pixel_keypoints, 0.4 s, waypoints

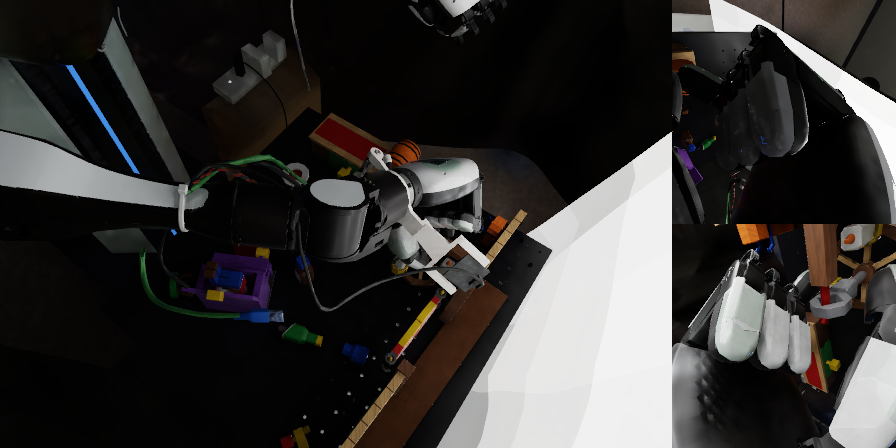R 131 28 610, 1 46 89, -67 66 -33, 40, tips 38 105 71, 40 40 76, 24 75 5, 40 72 -8, 55 71 -20. L 136 -276 637, -18 38 91, 73 67 -13, 0, tips 19 -84 76, 18 -58 77, 14 -73 18, 31 -74 7, 48 -74 -3. Camera 665, 0 -48 -88

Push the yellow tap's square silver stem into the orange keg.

R626430403621483424586540416t500501500i500499500 L637110499t500500500i500500500m500500500
